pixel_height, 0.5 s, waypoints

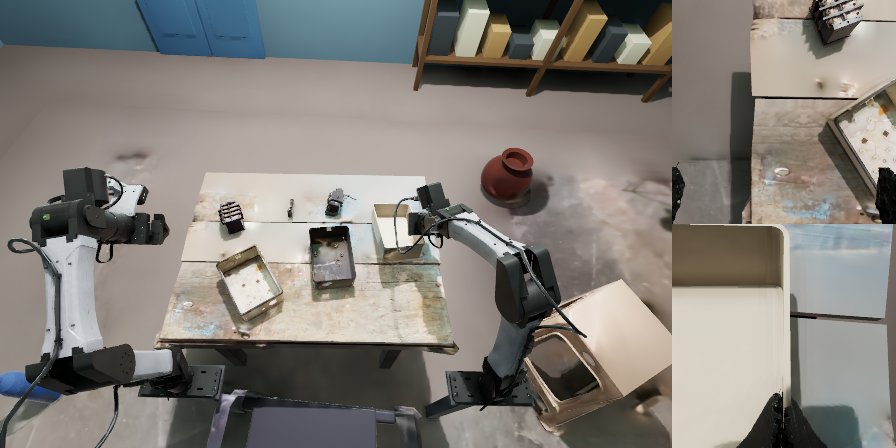R 243 909 582, -11 87 48, 99 10 6, 3. L -447 690 429, 2 88 47, 100 -1 -2, 94. Camera 990, 0 84 54, 100 0 0

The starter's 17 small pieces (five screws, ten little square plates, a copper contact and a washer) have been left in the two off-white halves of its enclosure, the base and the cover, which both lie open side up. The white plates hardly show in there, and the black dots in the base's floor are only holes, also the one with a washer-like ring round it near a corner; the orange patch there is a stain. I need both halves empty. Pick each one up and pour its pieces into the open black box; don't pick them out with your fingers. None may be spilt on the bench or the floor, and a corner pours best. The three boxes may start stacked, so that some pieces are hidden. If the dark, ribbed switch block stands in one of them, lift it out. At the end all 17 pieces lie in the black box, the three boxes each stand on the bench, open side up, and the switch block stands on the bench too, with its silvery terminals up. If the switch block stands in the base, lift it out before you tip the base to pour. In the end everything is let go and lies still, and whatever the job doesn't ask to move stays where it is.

R423216071533509489497 L146231300
